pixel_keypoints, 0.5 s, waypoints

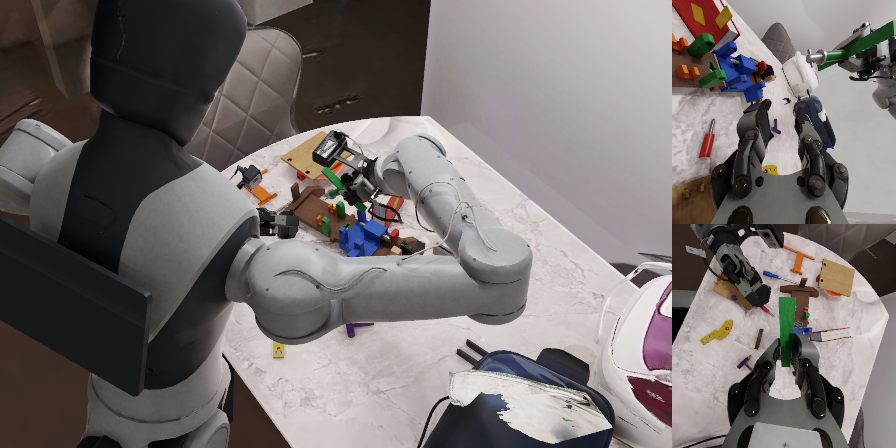R 20 -66 1646, -48 14 86, 56 -71 42, 16. L -88 -2 1736, 100 3 1, 2 -22 -97, 29. Camera 1398, 0 -69 -72

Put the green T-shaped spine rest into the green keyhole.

R521397530504443532510433528 L397513502455500509453506512
